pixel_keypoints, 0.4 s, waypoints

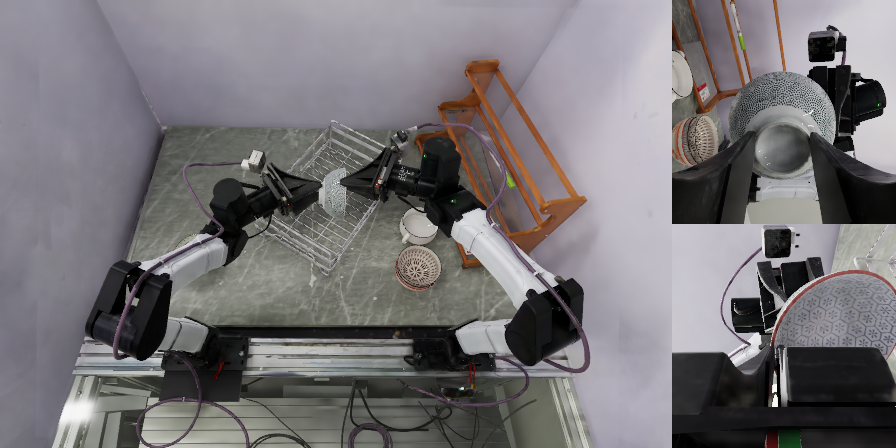R 24 -91 779, -91 -27 31, 18 42 89, 4. L -48 -78 829, 83 -50 25, 5 -38 -92, 46. Camera 957, 4 -52 -86

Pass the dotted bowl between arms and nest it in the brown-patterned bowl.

R566456499510430503512437496 L432486496479434484479459505
